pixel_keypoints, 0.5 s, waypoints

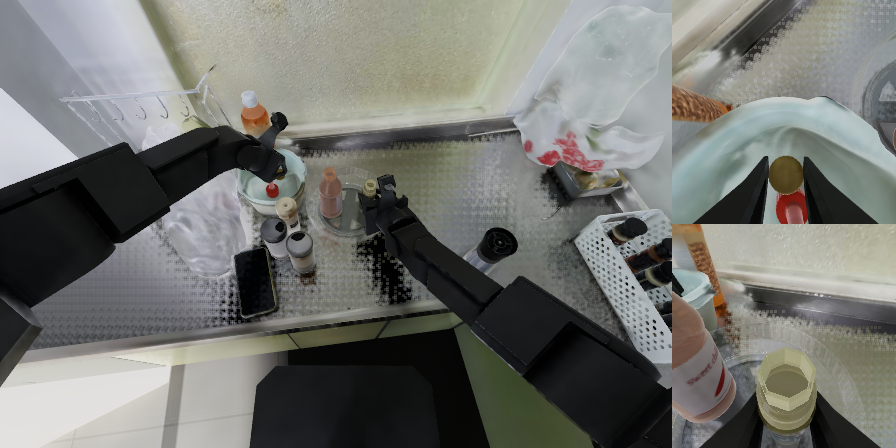R 73 -68 697, -40 -60 69, 91 -37 21, 31. L -137 -134 722, 34 7 94, 77 55 -32, 26. Base. Camera 639, 0 -49 -87

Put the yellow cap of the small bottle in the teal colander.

R558502500527458504535454495 L415399517447423520441418508
